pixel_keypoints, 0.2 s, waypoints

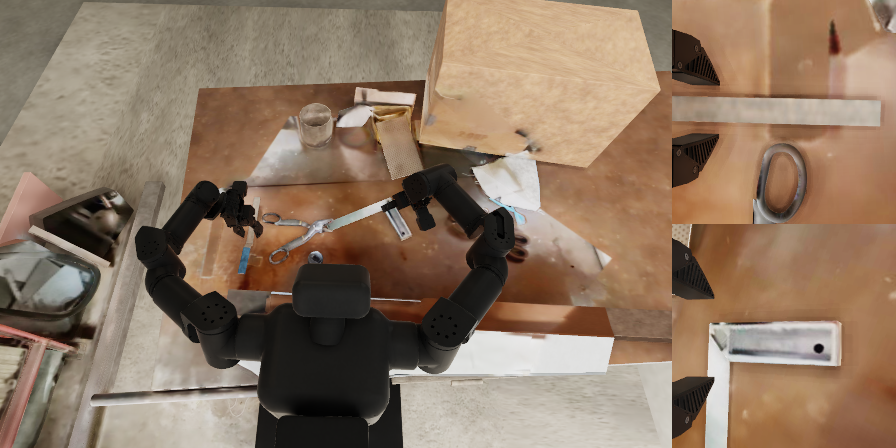R 223 -76 1445, -10 8 99, -91 39 -12, 74. L -324 37 1462, 0 46 89, 100 4 -2, 47. Camera 1324, 0 -47 -88

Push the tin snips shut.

R568463500571462501547478500 L408492500425515499404514499
